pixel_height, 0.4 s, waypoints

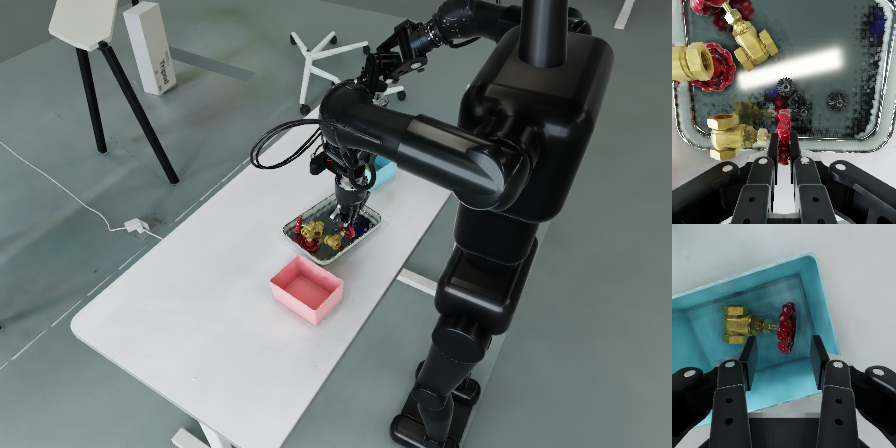R 65 884 1210, -18 98 -6, -42 -2 91, 44. L 12 887 894, -5 99 10, 68 -4 73, 11. Camera 956, -1 70 71, 100 2 0

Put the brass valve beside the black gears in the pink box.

R360145120497510506504 L337227128501532500489
